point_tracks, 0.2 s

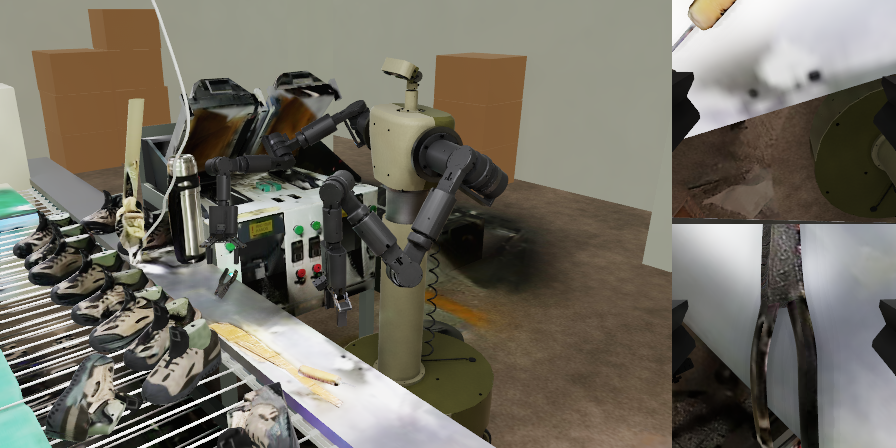R -383 139 2006, -1 100 -1, -100 -1 9, 78. L -1 240 1526, 3 92 38, -34 -35 87, 78. Camera 897, 0 -94 -34
0: (223.3, 229.6, 2.007)
1: (237.1, 265.2, 2.002)
2: (208.9, 264.8, 2.011)
10: (334.2, 275.5, 1.480)
11: (329.3, 308.0, 1.568)
12: (342.2, 326.4, 1.483)

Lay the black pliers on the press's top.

0: (223.2, 232.6, 2.007)
1: (236.7, 268.3, 2.005)
2: (208.3, 267.6, 2.010)
10: (334.1, 275.6, 1.480)
11: (329.3, 308.1, 1.568)
12: (342.1, 326.5, 1.483)
